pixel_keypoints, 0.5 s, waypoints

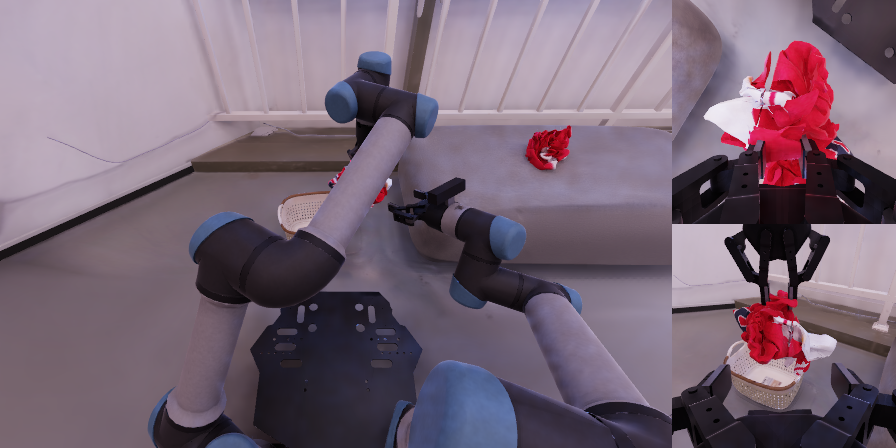R 180 -64 794, -52 -33 79, 83 -41 38, 85. L 91 -162 874, 1 69 73, -82 42 -38, 26. Camera 1002, -1 -69 -73

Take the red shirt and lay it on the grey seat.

R585478557539470553565450547 L534362500528420506534416495
